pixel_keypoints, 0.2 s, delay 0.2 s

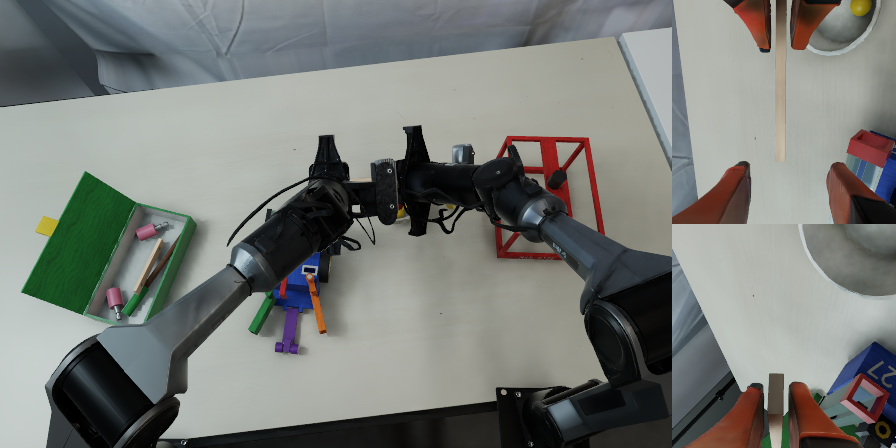R 77 -73 809, -61 -13 78, 8 97 22, 6. L -1 -51 758, 9 -20 97, 7 98 20, 36. Camera 867, -4 -39 -92

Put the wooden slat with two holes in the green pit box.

R604442504545427503546445502 L493468503505477503501418501
